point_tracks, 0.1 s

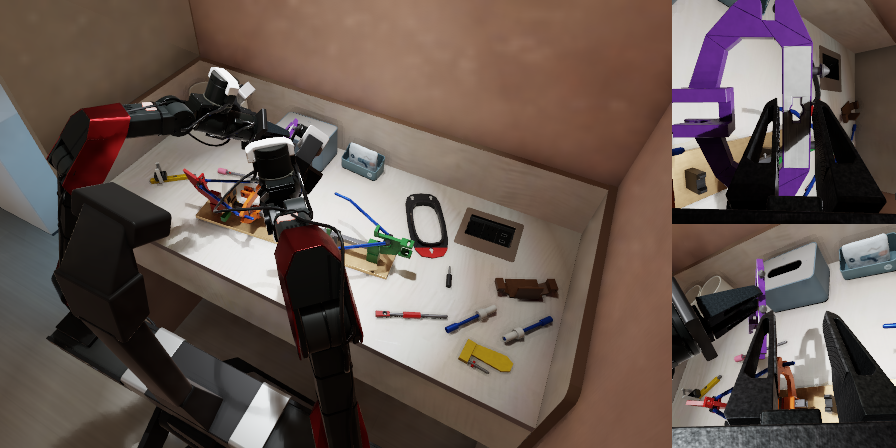R -69 -138 914, 14 -54 83, 82 53 20, 27. L -115 -194 1025, 80 8 59, 59 -27 -76, 18. Camera 854, 0 -67 -74
0: (286.9, 182.6, 0.815)
1: (291.0, 147.2, 0.909)
2: (311.1, 160.6, 0.919)
10: (233.2, 124.8, 0.955)
11: (288.3, 132.6, 1.011)
12: (279.6, 139.7, 1.040)

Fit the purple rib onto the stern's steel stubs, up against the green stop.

0: (286.8, 182.7, 0.815)
1: (290.7, 147.2, 0.909)
2: (311.2, 160.9, 0.919)
10: (239.7, 125.4, 0.936)
11: (295.8, 133.3, 0.988)
12: (291.9, 137.3, 1.004)
